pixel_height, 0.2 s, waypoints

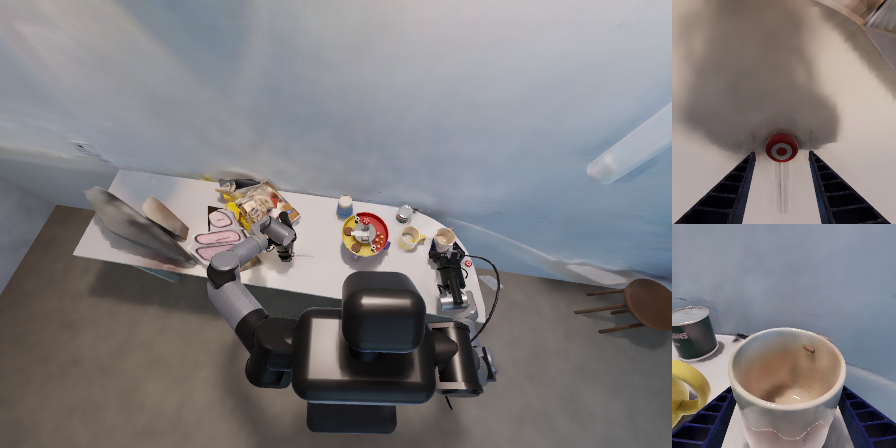R 467 1205 449, 2 17 98, 100 -2 -1, 84. L -218 1250 404, 0 100 0, 6 0 100, 51. Camera 1270, -1 92 40, 100 1 0

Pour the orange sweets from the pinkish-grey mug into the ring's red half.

R443240065500500500459 L291254015500500500501
